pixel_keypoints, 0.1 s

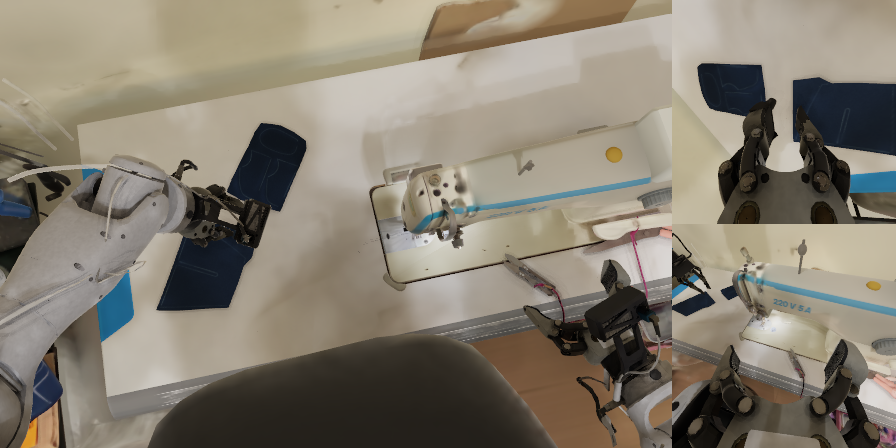R 311 79 831, -45 -74 50, 87 -47 10, 121. L -177 -4 1020, 39 12 91, -30 95 1, 25. Camera 1035, 0 -25 -97

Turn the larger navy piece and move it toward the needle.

L353492522391527520400484520
